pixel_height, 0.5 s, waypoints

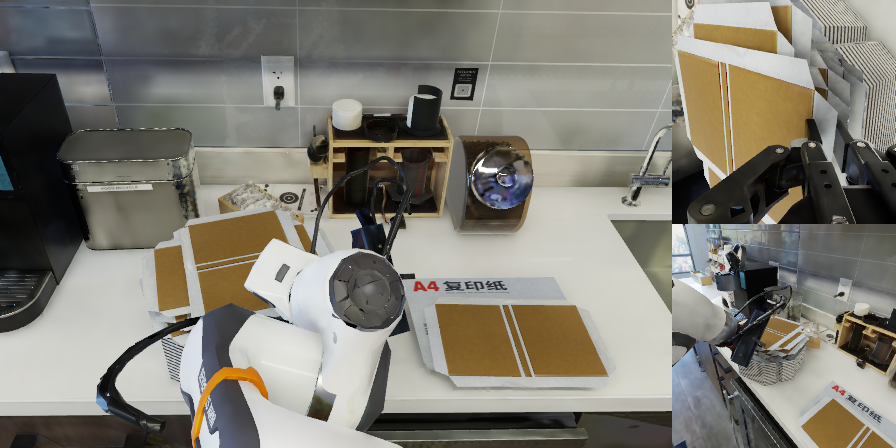R -45 596 565, -23 73 64, 25 68 -69, 15. Camera 777, 1 62 79, 100 -2 0

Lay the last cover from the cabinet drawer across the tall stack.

R294307184500500500539
